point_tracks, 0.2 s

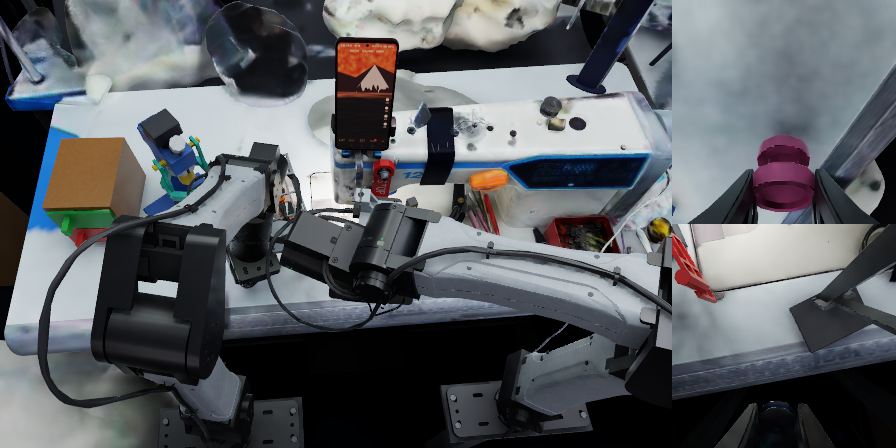R 47 70 720, 3 9 100, 100 8 -4, 20. L -145 80 842, -19 55 81, 41 80 -44, 30. Camera 826, 0 -47 -88
0: (373.4, 275.2, 0.601)
1: (355.6, 273.6, 0.721)
2: (384.2, 276.0, 0.720)
10: (250.5, 234.3, 0.744)
11: (251.5, 286.8, 0.831)
12: (241.1, 261.0, 0.853)

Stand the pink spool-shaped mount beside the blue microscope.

0: (373.6, 275.3, 0.601)
1: (356.6, 273.6, 0.721)
2: (383.4, 275.9, 0.720)
10: (250.4, 234.2, 0.743)
11: (249.6, 285.6, 0.831)
12: (239.7, 261.1, 0.851)
